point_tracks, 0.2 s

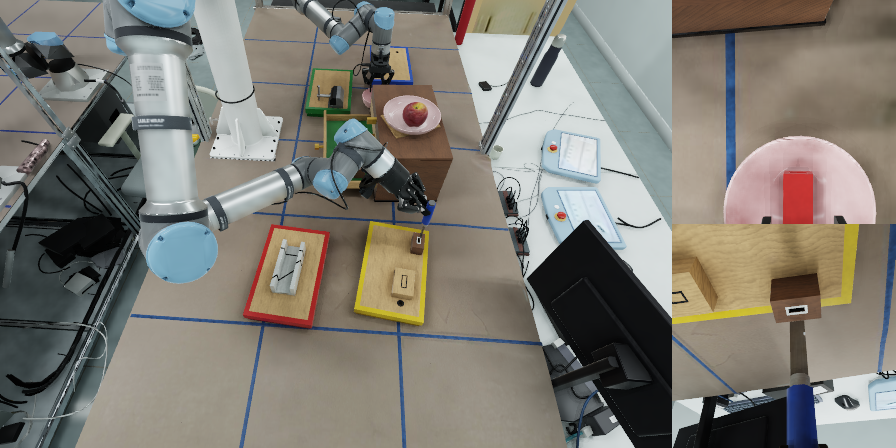R 251 -42 962, 72 59 36, 36 -76 54, 23. L 179 -600 1541, -1 58 82, -100 -7 3, 46. Camera 1006, 1 -57 -82
0: (397.8, 181.3, 0.919)
1: (424.4, 214.5, 0.950)
2: (427.7, 203.1, 0.973)
10: (379.2, 63.9, 1.443)
11: (368.7, 89.2, 1.542)
12: (383.4, 90.0, 1.540)

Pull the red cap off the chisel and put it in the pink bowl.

0: (398.7, 182.1, 0.921)
1: (425.6, 212.4, 0.960)
2: (427.2, 207.1, 0.971)
10: (379.2, 64.0, 1.443)
11: (368.7, 89.2, 1.542)
12: (383.4, 90.0, 1.541)
